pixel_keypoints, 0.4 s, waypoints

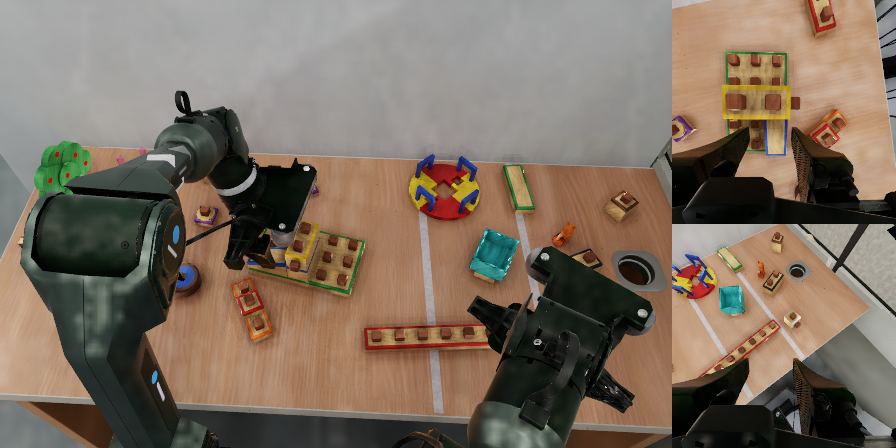R 230 142 599, 29 23 93, 78 51 -37, 52. L -90 31 778, 25 62 75, -27 78 -56, 52. Camera 712, 0 -58 -81

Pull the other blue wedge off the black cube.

R713686500673659501736720498 L386434449414551458426485464
